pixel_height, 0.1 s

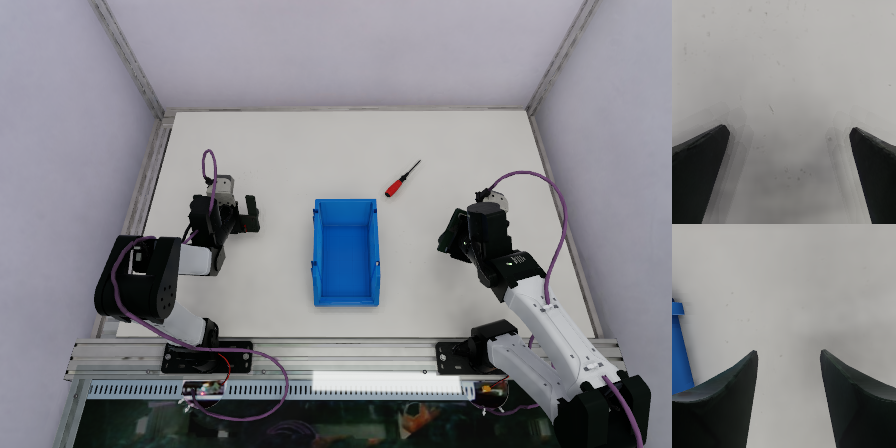R 255 833 419, -4 67 74, 94 28 -20, 45. L -265 907 549, 11 40 91, 99 -5 -10, 87. Camera 939, -1 87 49, 100 1 0

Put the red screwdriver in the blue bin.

R441221116501514496499
